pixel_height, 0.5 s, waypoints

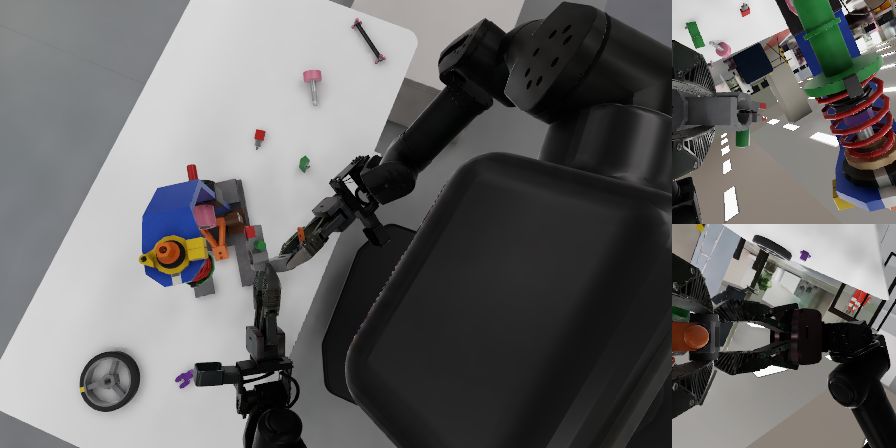R -99 797 68, -67 -19 -72, 45 -87 -20, 42. L -129 783 58, 4 -21 98, 45 -87 -21, 27. Camera 958, 0 98 18, 100 0 0

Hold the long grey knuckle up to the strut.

R284263161500500500517 L267267175500500500473
